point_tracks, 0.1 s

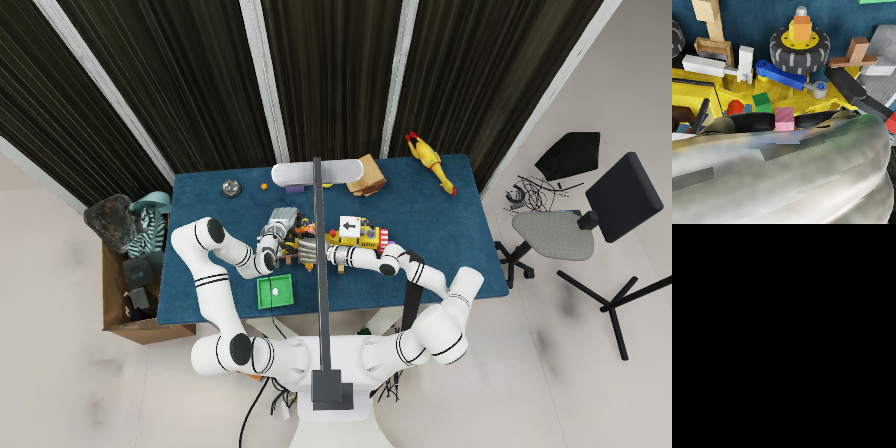R -77 73 1312, -4 -6 100, -100 8 -4, 15, tips -5 93 116, -20 109 146, -18 82 83, -33 77 73, -53 77 67. L -124 24 1344, 47 42 77, -5 -86 50, 13, tips -6 97 131, 14 109 156, 19 77 104, 39 77 99, 54 76 80. Camera 1356, 0 -45 -89
0: (312.0, 250.5, 1.192)
1: (317.8, 245.6, 1.313)
2: (307.4, 246.4, 1.311)
3: (-0.005, 0.093, 0.116)
4: (-0.020, 0.109, 0.146)
5: (-0.018, 0.082, 0.083)
6: (-0.033, 0.077, 0.073)
7: (-0.053, 0.077, 0.067)
10: (278.8, 215.6, 1.251)
11: (299.5, 226.9, 1.352)
12: (299.5, 235.4, 1.336)
13: (-0.006, 0.097, 0.131)
14: (0.014, 0.109, 0.156)
15: (0.019, 0.077, 0.104)
16: (0.039, 0.077, 0.099)
17: (0.054, 0.076, 0.080)

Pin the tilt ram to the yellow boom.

0: (312.0, 250.1, 1.193)
1: (315.6, 245.5, 1.313)
2: (309.5, 245.9, 1.312)
3: (-0.005, 0.093, 0.117)
10: (277.7, 215.3, 1.251)
11: (298.3, 228.1, 1.350)
12: (298.4, 233.3, 1.340)
